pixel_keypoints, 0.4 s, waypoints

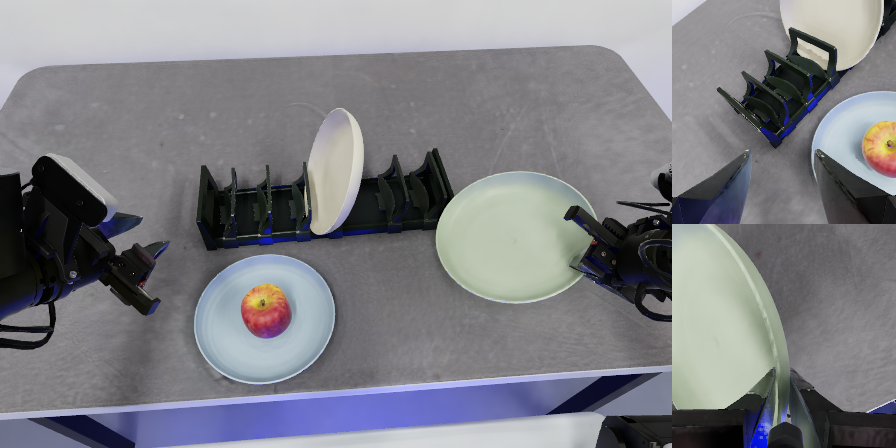R 289 48 529, -17 14 98, 79 62 5, 7. L -208 12 493, 32 -21 93, 77 62 -12, 39. Camera 607, 0 -60 -80

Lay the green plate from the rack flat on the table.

R818641656713629595721644602 L213565499333544499292490500
